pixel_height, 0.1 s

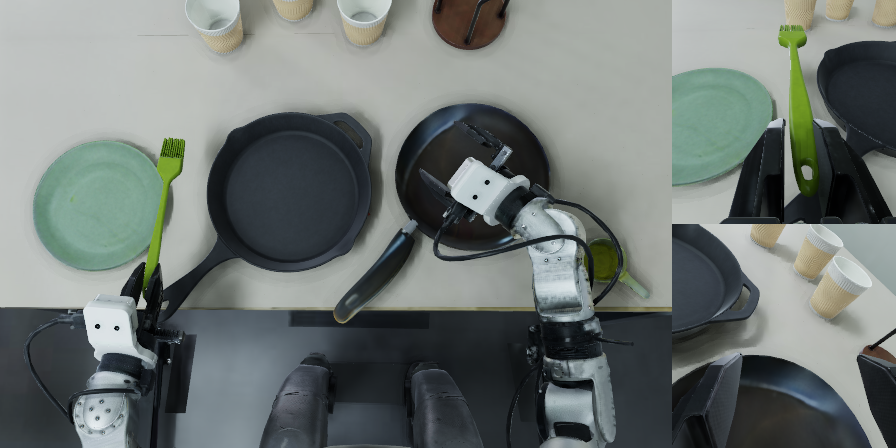R 108 767 249, -64 32 70, 56 -42 71, 65. L -241 755 102, 9 34 94, 100 -1 -9, 13. Camera 865, -3 98 20, 100 3 0

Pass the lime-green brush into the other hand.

R437158101510498494495 L178263112498510499487
